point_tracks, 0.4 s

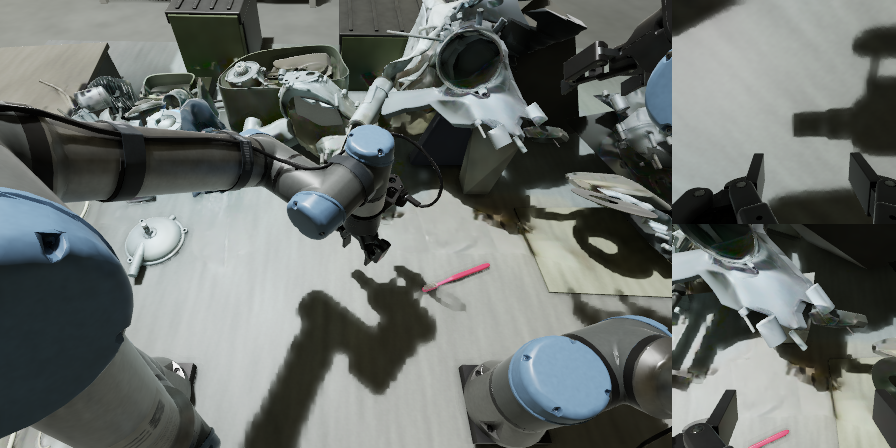R 401 -211 556, 0 8 100, 100 3 0, 88. L 47 62 787, -2 59 81, 71 58 -41, 60. Camera 773, 1 -59 -81
0: (662.3, 44.7, 0.436)
1: (557.6, 88.4, 0.556)
2: (626.4, 90.2, 0.556)
10: (361.2, 219.3, 0.690)
11: (370.7, 263.0, 0.771)
12: (344.4, 241.1, 0.803)

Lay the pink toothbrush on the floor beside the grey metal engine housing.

10: (424.1, 211.4, 0.699)
11: (424.5, 257.6, 0.776)
12: (401.1, 232.1, 0.815)
